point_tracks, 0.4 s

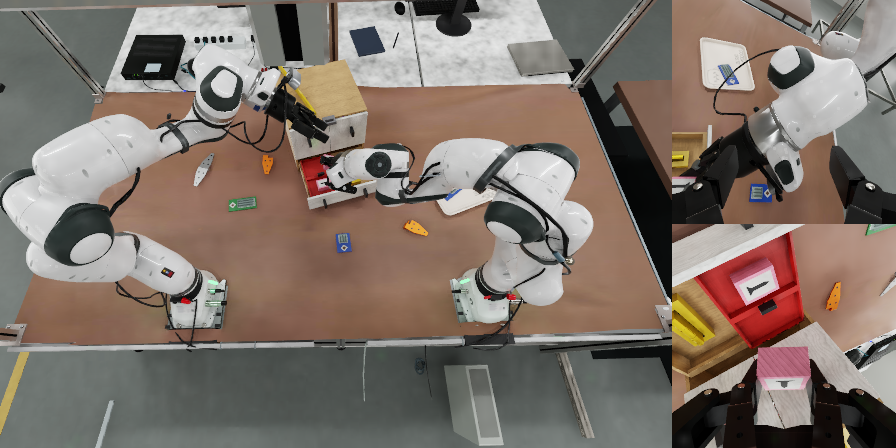R -22 -221 1155, -39 -19 90, -90 -13 -42, 41. L -29 -254 891, 82 40 41, 7 64 -77, 76. Camera 1192, -2 -41 -91
0: (343.5, 163.6, 1.047)
1: (337.4, 164.8, 1.168)
2: (322.2, 161.3, 1.143)
10: (287.7, 109.8, 0.843)
11: (326.4, 140.8, 0.855)
12: (324.9, 126.4, 0.928)

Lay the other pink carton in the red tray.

0: (331.4, 162.0, 1.098)
1: (325.6, 159.7, 1.212)
2: (320.2, 159.8, 1.206)
10: (287.7, 109.8, 0.843)
11: (326.3, 140.8, 0.855)
12: (324.9, 126.3, 0.928)
